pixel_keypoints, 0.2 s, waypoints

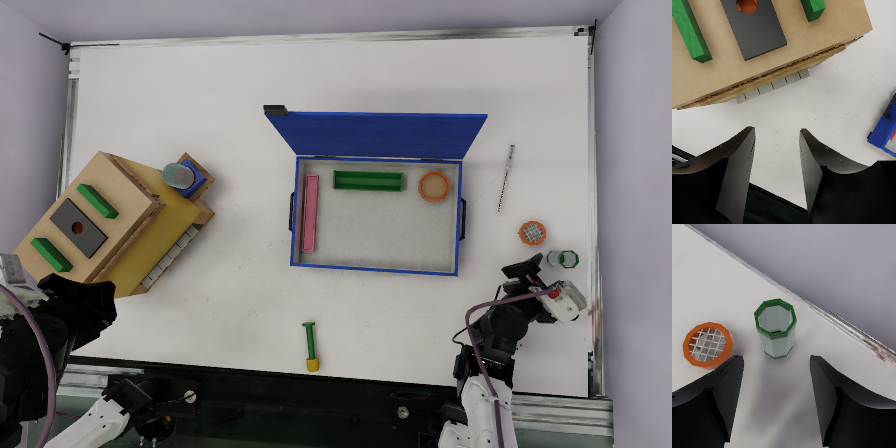R 388 88 790, 79 -58 21, 61 78 -12, 57. L -354 99 633, -18 -61 77, 87 -46 -17, 37. Camera 896, -13 -5 -99

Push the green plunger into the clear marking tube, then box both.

R665634502699549501725595502 L288696550329588547296609550
